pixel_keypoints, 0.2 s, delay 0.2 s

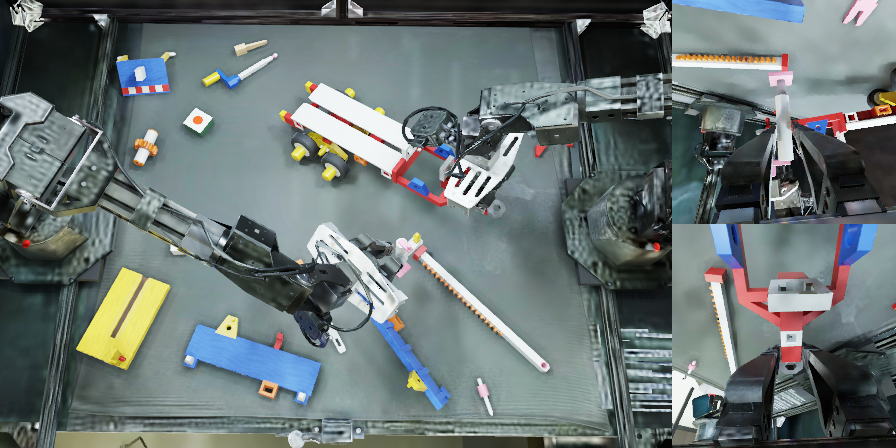R 223 -37 951, 14 45 88, 59 -75 29, 19. L 85 44 901, 57 -13 81, -66 -65 36, 15. Camera 993, 0 -35 -93

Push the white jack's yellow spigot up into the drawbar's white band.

R653400500643471503651457497 L545562529580530524591542530
